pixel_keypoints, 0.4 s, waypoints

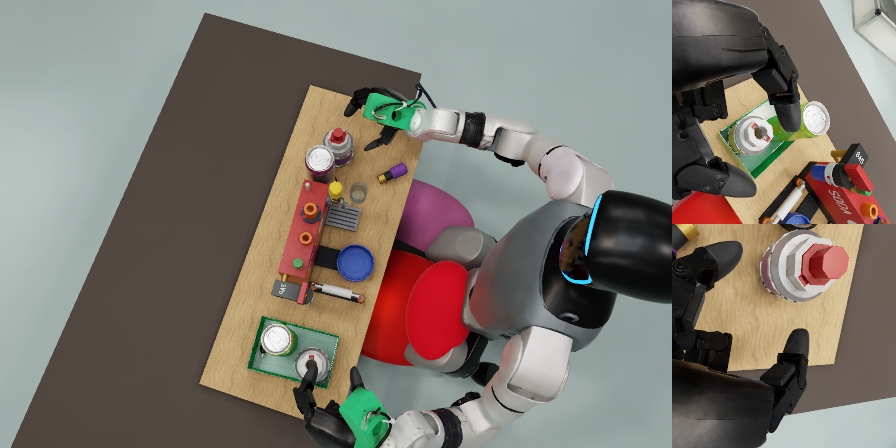R 43 -198 1095, -62 50 60, -46 -86 23, 75, tips -3 40 135, -6 127 128, -42 41 60. L -5 243 862, 5 -71 71, 100 5 -2, 51, tips 1 -53 132, -3 -115 128, -42 -41 59. Camera 1110, 0 -26 -97

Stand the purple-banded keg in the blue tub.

R537334533511416530489357531t500501500i500499500m500500500 L493829501521723500474719501t500499500i500501500
